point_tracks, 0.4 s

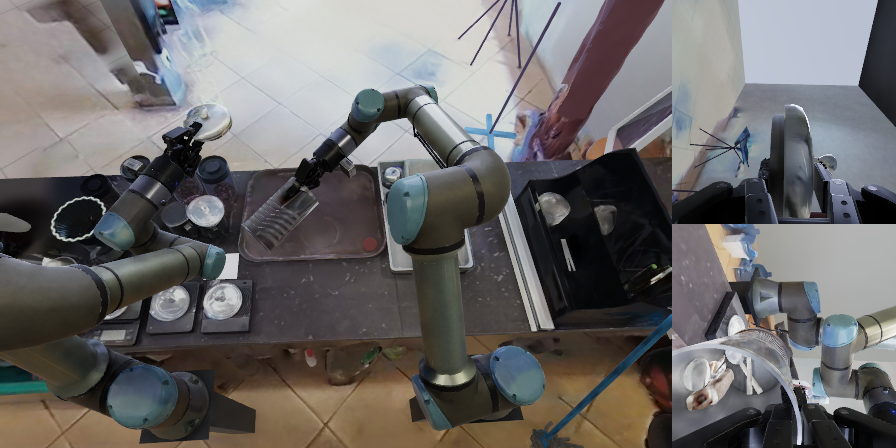R -118 -86 1025, -69 70 -18, -13 -37 -92, 5. L -327 -218 912, 38 -80 46, 0 -50 -87, 37. Camera 1059, 0 -50 -87
0: (323.0, 161.9, 1.047)
1: (293.0, 194.0, 1.036)
2: (290.8, 189.9, 1.013)
10: (169.5, 169.3, 0.856)
11: (195.3, 123.9, 0.887)
12: (202.6, 140.8, 0.936)

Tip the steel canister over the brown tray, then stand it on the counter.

0: (324.3, 168.3, 1.076)
1: (293.3, 196.5, 1.047)
2: (292.4, 192.6, 1.029)
10: (169.4, 169.2, 0.856)
11: (197.6, 129.4, 0.903)
12: (200.2, 135.5, 0.920)
